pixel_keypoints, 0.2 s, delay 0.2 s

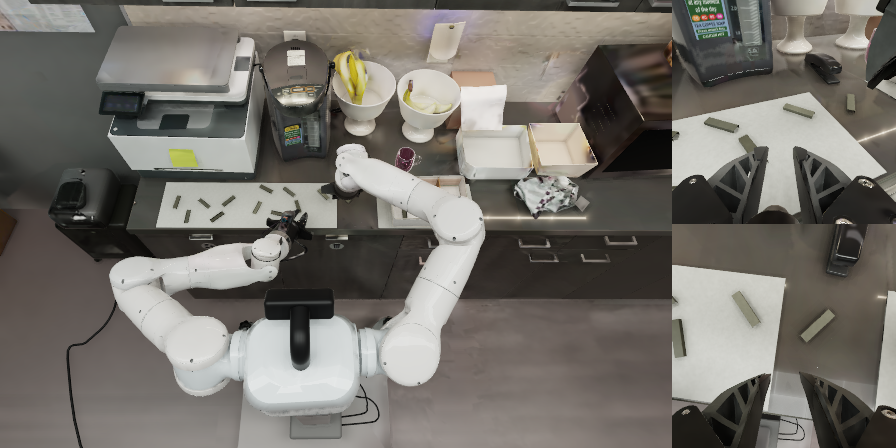R 22 -81 1277, -9 24 97, 99 -11 12, 22. L -113 -29 1276, 31 -51 80, 93 31 -17, 20. Camera 1167, 2 -48 -88

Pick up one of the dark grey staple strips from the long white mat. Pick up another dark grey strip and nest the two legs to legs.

R494445506487465506497462505 L429512498453488500439481500
